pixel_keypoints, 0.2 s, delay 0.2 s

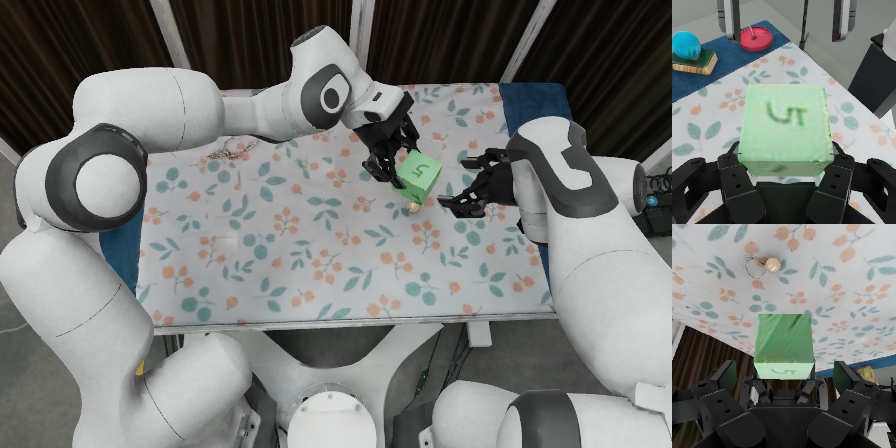R 220 -78 991, -60 -9 79, -54 77 -33, 85. L 143 -106 1055, 58 63 52, -54 77 -33, 59. Camera 1121, 2 -38 -92

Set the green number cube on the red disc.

R672439499630406498605466500 L539355499568432505578410493
